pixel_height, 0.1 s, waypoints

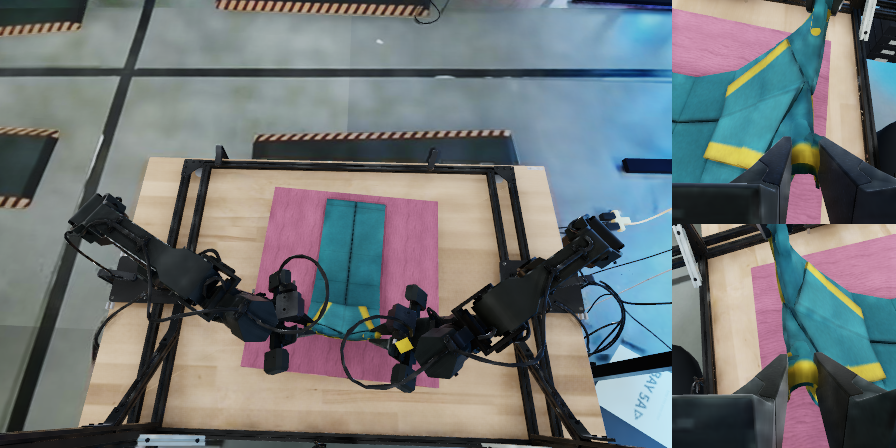R 78 748 124, -72 69 9, 25 14 96, 12. L -46 748 140, 71 70 -7, 4 -13 -99, 12. Camera 1034, 0 90 43, 100 0 0

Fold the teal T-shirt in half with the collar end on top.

R377332298501502502488 L310323298501499497488
